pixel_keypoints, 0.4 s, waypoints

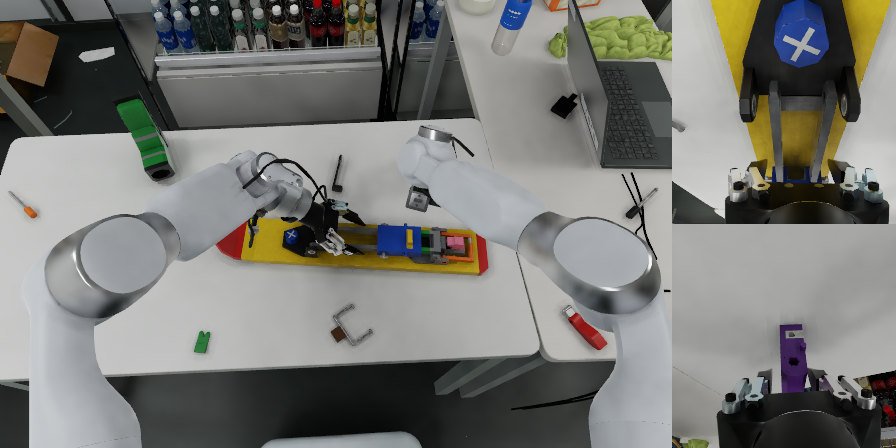R 217 -170 1058, 21 -26 94, -95 -28 13, 40. L 54 31 950, 74 36 57, 7 -88 47, 68. Camera 896, 0 -47 -88

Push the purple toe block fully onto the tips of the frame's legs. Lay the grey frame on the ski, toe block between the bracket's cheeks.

R590402500602397500580388499 L483491500526497498525548502
